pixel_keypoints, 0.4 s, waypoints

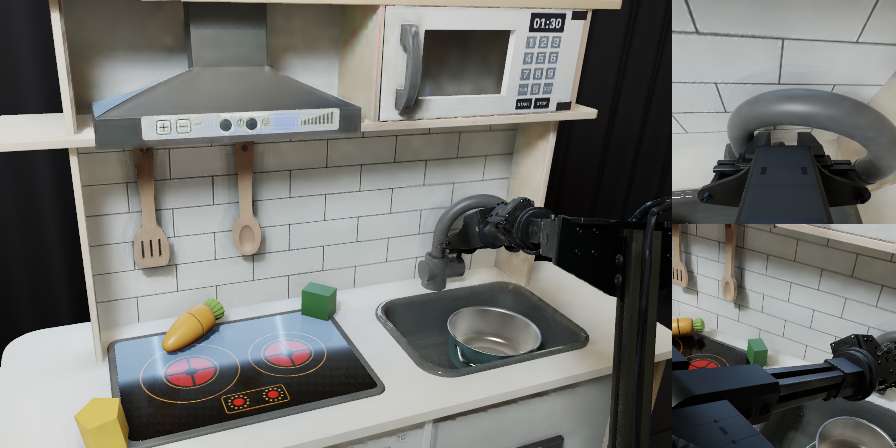R 184 29 885, -20 16 97, 96 -16 23, 25. Camera 480, 4 -93 -38

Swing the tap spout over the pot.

R663516504610538502640529504
